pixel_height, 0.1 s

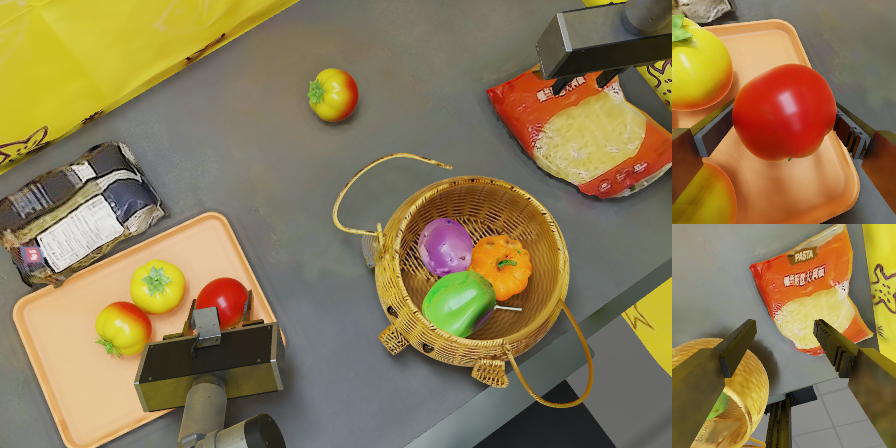R 293 934 415, -5 100 4, 98 4 19, 49. L -146 1077 172, -3 75 66, 98 -9 15, 65. Camera 1116, 0 97 25, 100 0 0

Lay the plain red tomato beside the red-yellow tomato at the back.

R581084182500500500501 L222300051501500500473
